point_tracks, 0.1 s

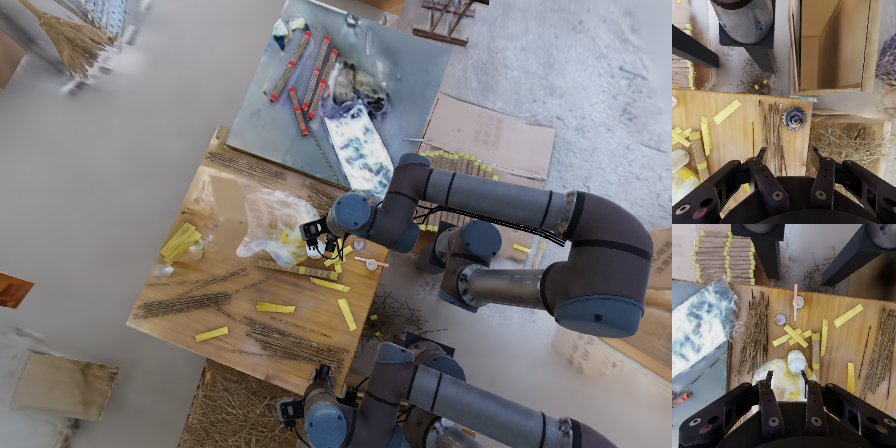R -15 21 1015, -16 16 97, -25 95 -20, 44. L -57 439 951, -13 18 97, -28 94 -21, 69. Camera 1631, 0 -22 -98
0: (337.6, 224.8, 0.898)
1: (333.6, 220.8, 1.021)
2: (328.0, 241.7, 1.008)
10: (318.7, 397.8, 0.834)
11: (310.2, 401.4, 0.941)
12: (319.7, 367.6, 0.960)

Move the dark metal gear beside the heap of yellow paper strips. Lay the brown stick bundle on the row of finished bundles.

0: (319.4, 253.0, 0.962)
1: (321.4, 247.7, 1.086)
2: (316.9, 267.7, 1.072)
10: (319.2, 398.9, 0.904)
11: (315.9, 403.6, 1.011)
12: (324.4, 371.9, 1.030)
